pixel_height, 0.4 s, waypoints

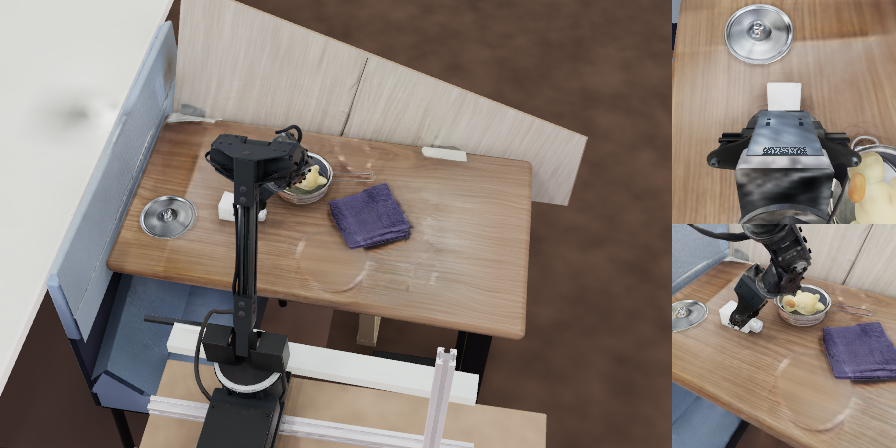R -146 1153 979, -56 82 14, 24 0 97, 31. Camera 1176, 0 77 63, 100 0 0

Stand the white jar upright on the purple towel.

R259188072504493476493
